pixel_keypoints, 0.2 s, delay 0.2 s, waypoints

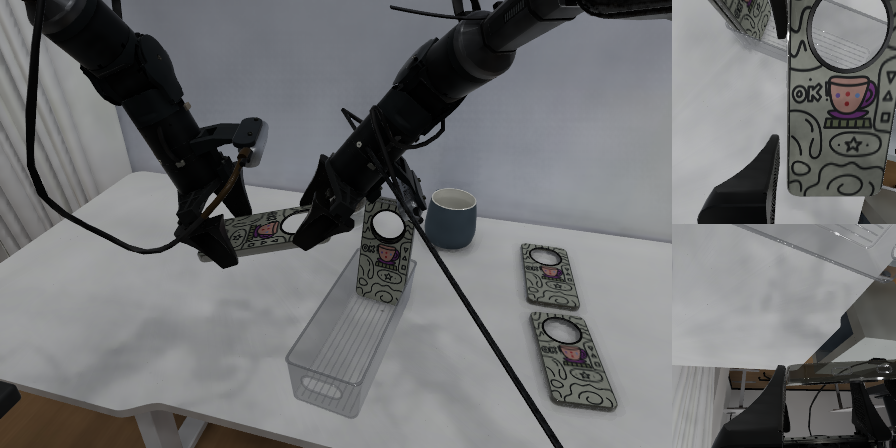R -33 -5 584, -62 65 45, -4 54 -84, 80. L -125 10 592, 38 78 50, -1 54 -84, 97. Camera 516, 0 -84 -54

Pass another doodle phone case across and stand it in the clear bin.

R537390501476467493470525509 L328347472371520469393443480
